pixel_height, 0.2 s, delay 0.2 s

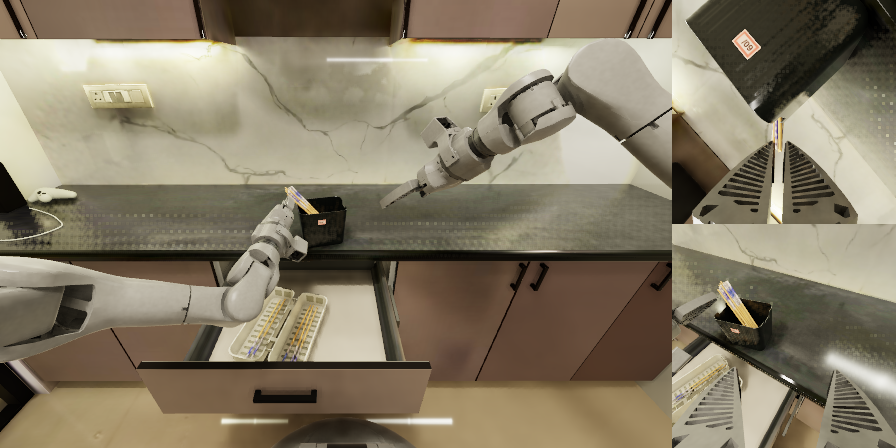R 174 289 629, -34 72 61, 88 0 48, 119. L -147 355 748, 4 -3 100, -66 75 5, 12. Base. Camera 503, 0 50 87, 100 0 0

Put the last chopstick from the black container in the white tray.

R404198213500500500500 L288200150500500500499 B500500500
